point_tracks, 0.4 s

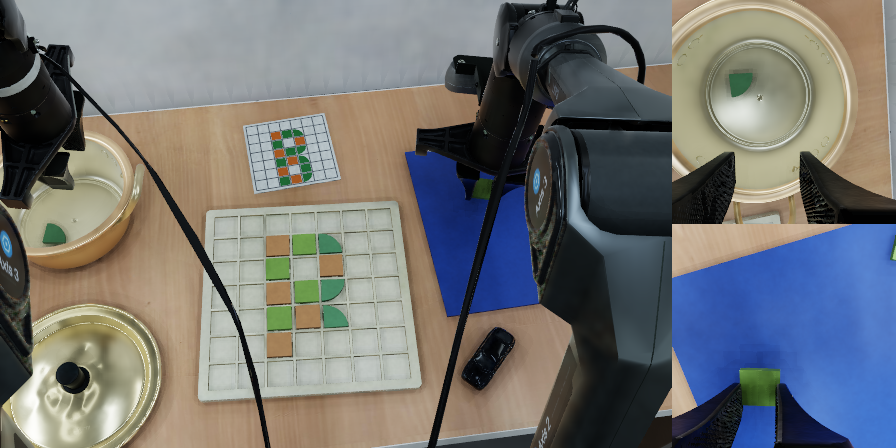R 163 -41 736, 0 49 87, 99 13 -7, 24. L -273 -63 667, -3 41 91, 7 -91 41, 42. Camera 655, 0 -52 -86
0: (507.5, 119.1, 0.631)
1: (463.3, 184.3, 0.737)
2: (502.8, 189.3, 0.734)
10: (16.5, 90.3, 0.557)
11: (72.1, 134.8, 0.680)
12: (57.6, 188.3, 0.654)

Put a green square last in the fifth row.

0: (475.6, 156.5, 0.602)
1: (439.7, 226.5, 0.704)
2: (475.7, 229.0, 0.701)
10: (16.6, 90.3, 0.557)
11: (72.2, 134.5, 0.680)
12: (57.5, 188.6, 0.654)
